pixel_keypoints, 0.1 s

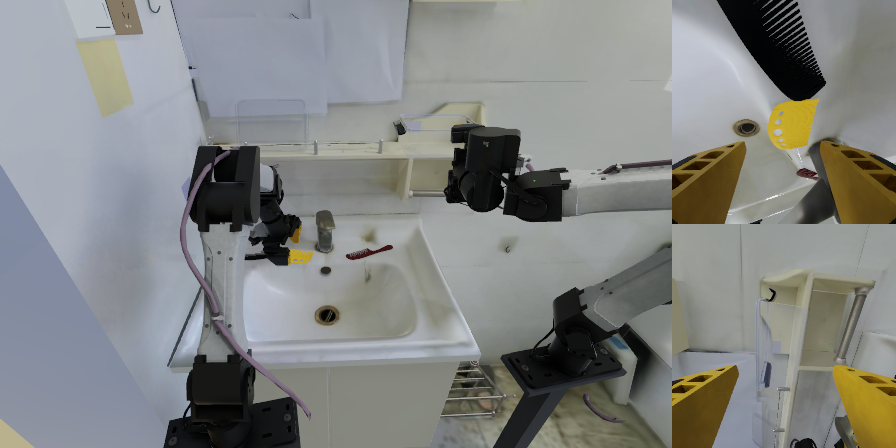R 260 -139 671, 12 -50 86, 11 86 49, 94. L -126 74 892, 26 70 66, 20 -71 68, 74. Camera 577, 0 -84 -54

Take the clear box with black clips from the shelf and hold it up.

R629435499629358488618436497 L442489520462520512454552516
